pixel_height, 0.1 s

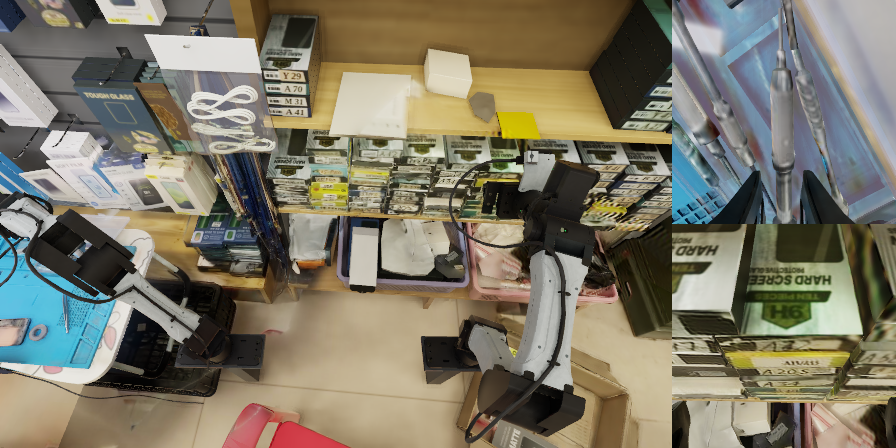R 361 619 458, 4 57 82, 100 -1 -4, 98. L -677 823 414, -16 98 14, 57 -2 82, 21. Camera 874, -1 86 52, 100 1 0

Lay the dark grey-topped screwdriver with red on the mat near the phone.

R510189256 L077253049500500501501
